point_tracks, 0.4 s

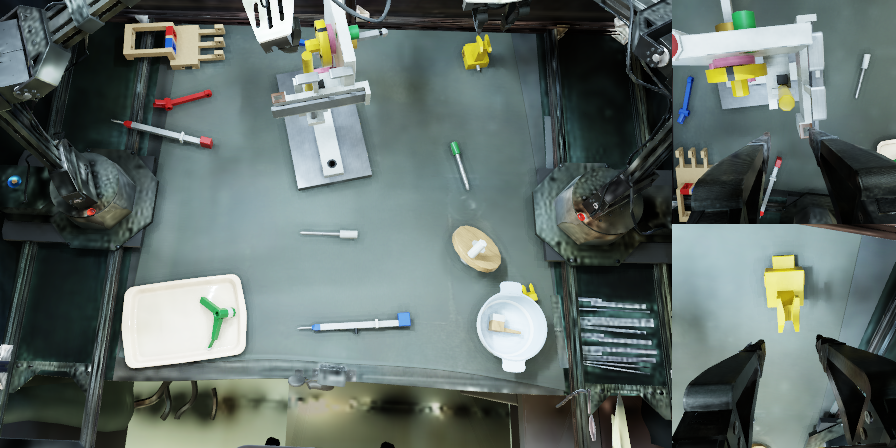R 296 -376 981, 1 26 97, 99 -15 3, 39. L -64 -266 728, 27 23 94, 14 95 -27, 29. Camera 972, -1 -27 -96
0: (511.0, -18.3, 0.865)
1: (475.8, 28.7, 0.980)
2: (506.3, 24.4, 0.982)
10: (255.5, -21.1, 0.616)
11: (292.9, 50.9, 0.721)
12: (288.8, 21.5, 0.735)

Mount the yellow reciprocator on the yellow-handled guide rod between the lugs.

0: (511.0, -18.4, 0.865)
1: (475.8, 28.7, 0.980)
2: (506.6, 24.4, 0.982)
10: (263.5, -8.6, 0.636)
11: (298.6, 59.3, 0.742)
12: (294.5, 31.2, 0.755)
